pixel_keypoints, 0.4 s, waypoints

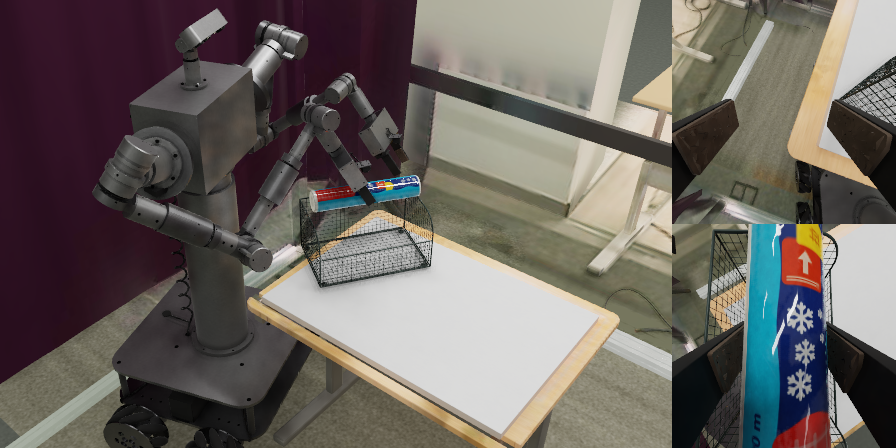R 79 -80 1987, 47 64 61, 29 54 -79, 57. L 193 -181 2251, 54 79 29, -34 52 -78, 78. Camera 1270, 0 -83 -56

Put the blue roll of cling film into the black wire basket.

R509468537527506527531516544 L543363500
